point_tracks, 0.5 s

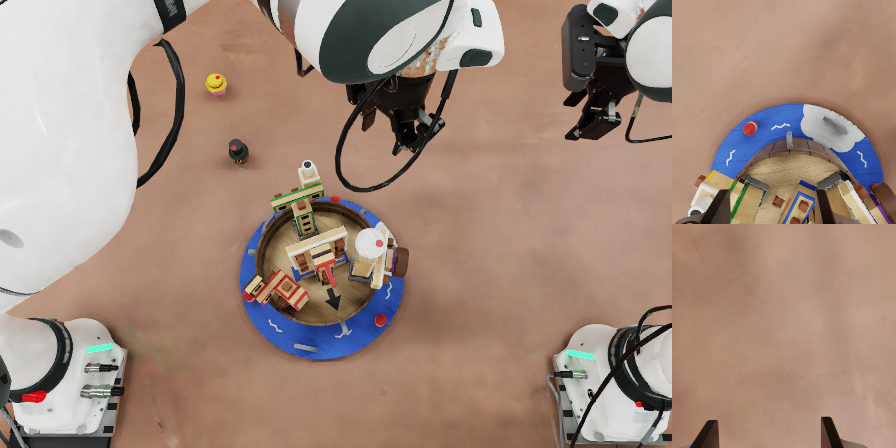R 403 -179 669, 0 32 95, 16 -93 32, 65. L 67 -125 555, -2 31 95, 73 66 -20, 54. Camera 849, 0 -32 -95
0: (620.1, 70.8, 0.556)
1: (572.7, 141.1, 0.656)
2: (571.1, 98.7, 0.683)
10: (397.4, 79.5, 0.441)
11: (403.2, 152.1, 0.547)
12: (363.7, 120.1, 0.562)

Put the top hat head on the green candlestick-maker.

0: (620.1, 70.7, 0.556)
1: (572.7, 141.3, 0.656)
2: (571.0, 98.6, 0.683)
10: (321.1, 3.6, 0.490)
11: (347.6, 73.9, 0.602)
12: (299.6, 67.8, 0.605)
